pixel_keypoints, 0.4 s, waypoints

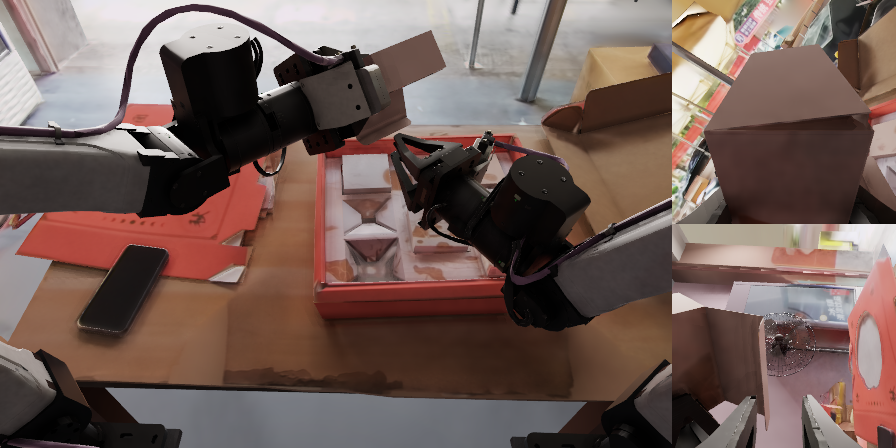R 82 -93 563, -60 -65 47, -2 60 80, 23. L 34 -162 509, 78 -45 42, 38 89 25, 43. Camera 579, -3 -69 -73

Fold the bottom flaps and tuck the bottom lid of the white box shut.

R626464507560356506556387496 L442344500539324499521252501
